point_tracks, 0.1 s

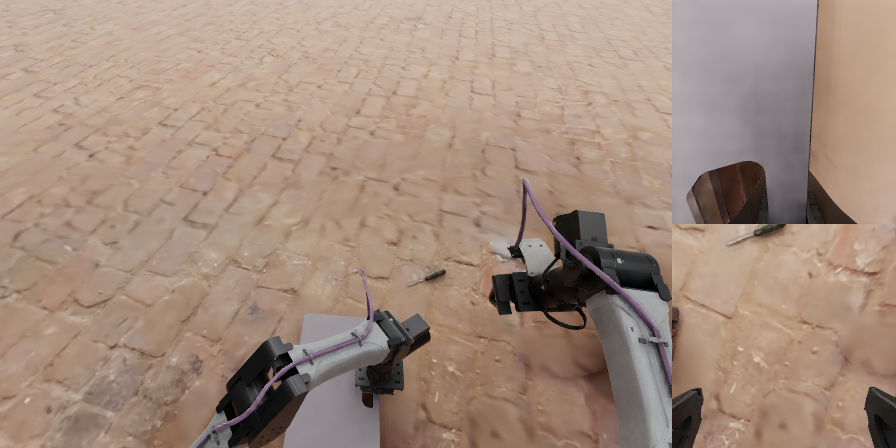R 348 141 664, -3 33 94, 100 -3 4, 90. L 91 378 797, -1 73 68, 100 7 -6, 14. Camera 859, 1 -70 -71
0: (557.5, 287.6, 0.551)
1: (489.7, 298.7, 0.661)
2: (545.6, 296.3, 0.666)
10: (380.8, 364.4, 0.716)
11: (383.0, 389.1, 0.796)
12: (368.2, 387.7, 0.798)

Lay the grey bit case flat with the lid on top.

10: (385.1, 365.7, 0.720)
11: (382.3, 388.7, 0.803)
12: (373.7, 387.4, 0.804)
